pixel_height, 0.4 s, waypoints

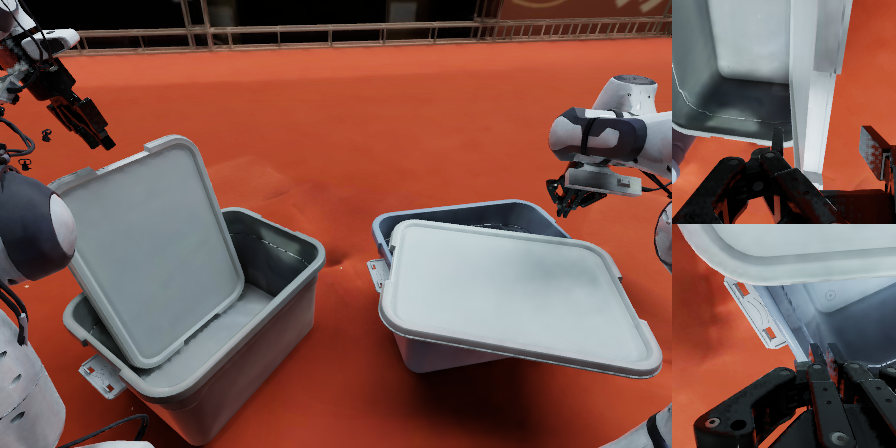R 568 545 790, 3 99 16, -96 -1 27, 9. L -480 335 727, 30 95 10, -83 20 53, 59. Camera 885, 0 59 80, 100 0 0

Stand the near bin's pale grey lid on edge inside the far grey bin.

R586221340500490540512 L063160564490462483499
